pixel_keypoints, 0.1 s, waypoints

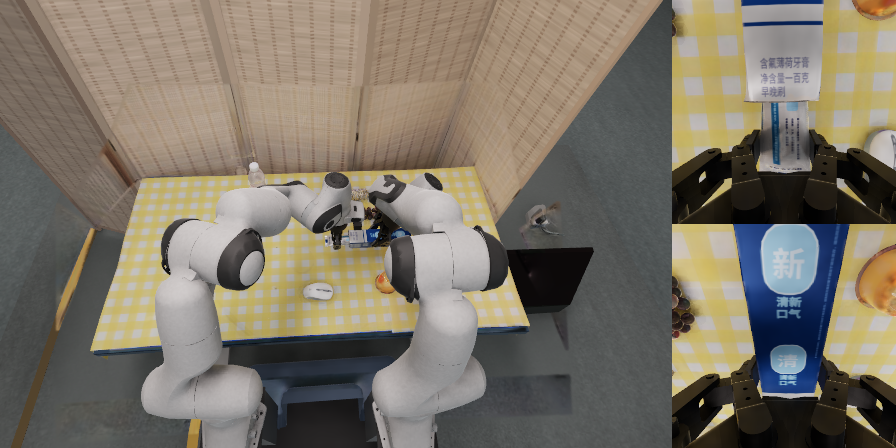R 132 43 1316, -45 51 73, 6 84 -54, 52. L 1 56 1322, 0 54 84, 4 84 -54, 44. Camera 1242, 2 -54 -84

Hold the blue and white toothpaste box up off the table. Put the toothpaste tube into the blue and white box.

R557492500536507498539530502 L506496502506527511505519494
